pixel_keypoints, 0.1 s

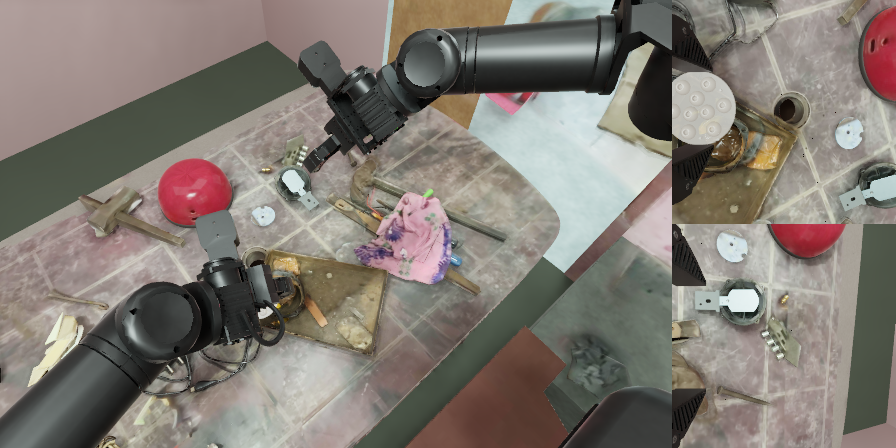R -6 -137 811, -25 13 96, 76 -59 27, 92. L -135 128 734, -7 23 97, 95 -27 13, 69. Camera 752, 0 -56 -83

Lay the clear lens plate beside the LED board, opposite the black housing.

R514362500475416501517371499 L410584522438581518397601521
